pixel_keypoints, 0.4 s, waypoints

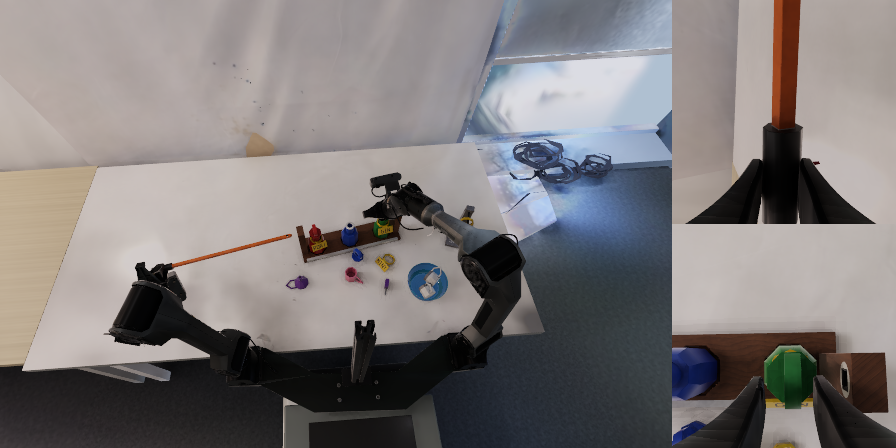R 149 -38 1050, -10 11 99, 97 -23 12, 28. L -500 134 1000, -13 -54 83, 14 82 55, 20. Camera 1031, -3 -52 -86

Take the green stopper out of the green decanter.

R558473523543486521555482520 L314615500328573494325566506
